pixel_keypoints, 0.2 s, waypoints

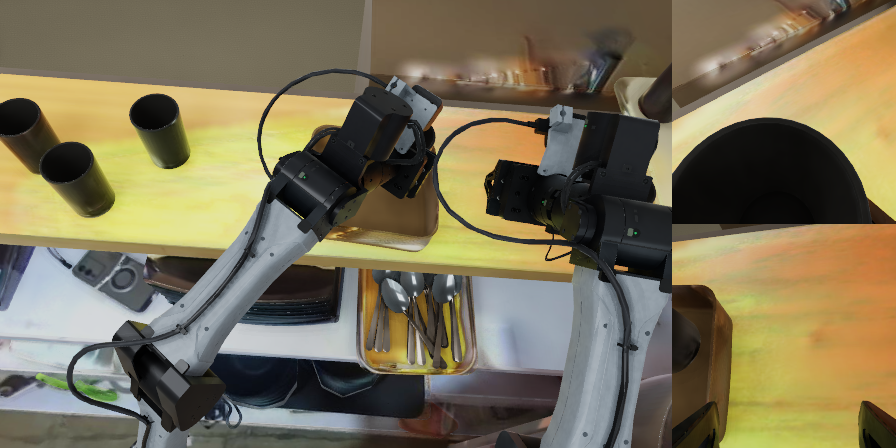R 237 -51 680, -11 -25 96, 98 14 15, 69. L 100 -112 732, 49 -33 81, 79 57 -24, 70. Camera 942, 5 -46 -89

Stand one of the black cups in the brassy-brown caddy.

R727472500645435499711450501 L539414536600406529554360527
